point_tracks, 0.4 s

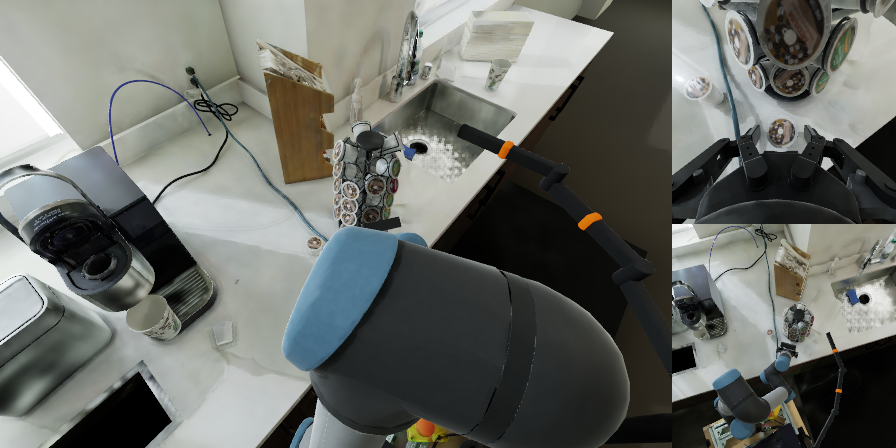R 103 84 877, -13 11 99, 97 -21 15, 68. Camera 817, 0 -58 -82
0: (384.5, 252.9, 0.759)
1: (357.6, 257.2, 0.871)
2: (387.2, 250.3, 0.884)

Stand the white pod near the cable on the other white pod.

0: (384.6, 253.4, 0.758)
1: (364.2, 255.8, 0.872)
2: (380.5, 252.0, 0.880)
